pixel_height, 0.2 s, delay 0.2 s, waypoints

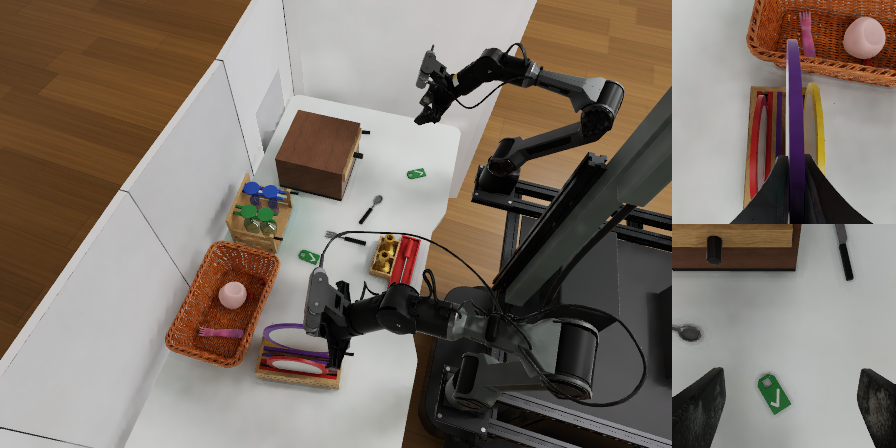R 230 867 880, -51 85 15, 29 0 96, 68. L -42 853 275, -62 78 8, 12 -1 99, 6. Camera 1107, 0 85 52, 100 0 0

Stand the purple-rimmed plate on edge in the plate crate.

R422111240500500500499 L307332240499501502494
